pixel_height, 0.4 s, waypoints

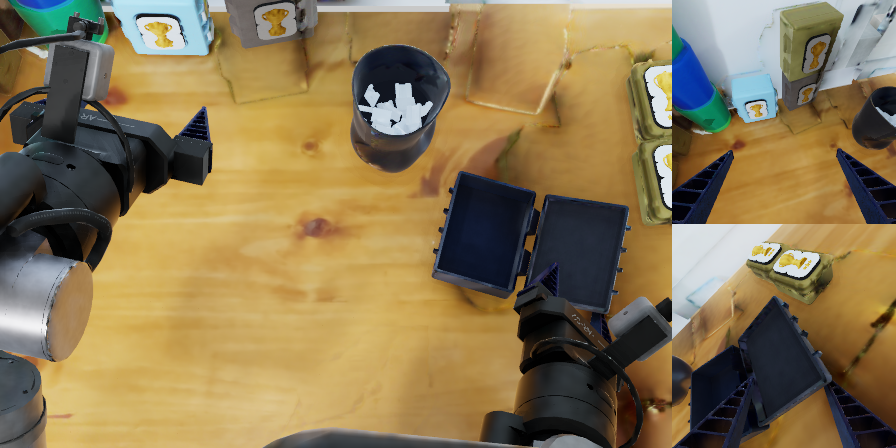R 258 869 168, 33 56 76, 71 39 -59, 69. L -171 705 311, 21 59 78, 97 -3 -24, 103. Camera 926, 0 96 27, 100 0 0

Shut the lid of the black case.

R565282096488476475485
